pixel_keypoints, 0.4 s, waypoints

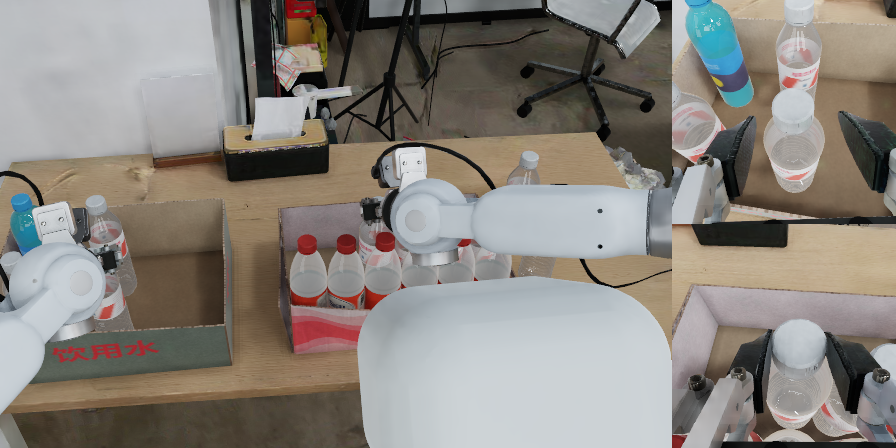R 69 -32 1148, -15 -8 99, 98 -12 14, 32. L -374 52 1052, -23 -5 97, 96 -20 22, 52. Camera 986, 0 -74 -67

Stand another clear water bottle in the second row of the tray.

R559493510522491508564483510 L248563538269547530248553538
